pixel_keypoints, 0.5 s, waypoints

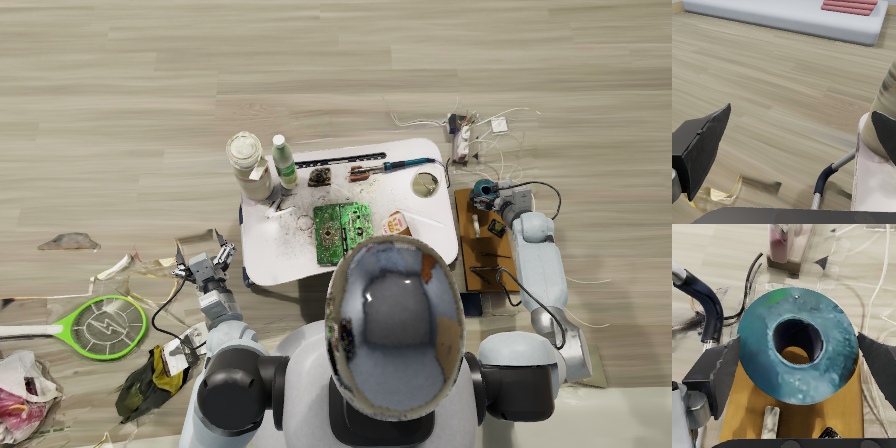R 478 -106 1490, -12 -42 90, 98 -17 5, 77. L -336 32 1132, -42 -73 54, 90 -41 13, 92. Camera 1513, -1 -33 -94

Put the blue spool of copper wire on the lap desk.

R667454367639433378658427376 L375578500383505500340534500
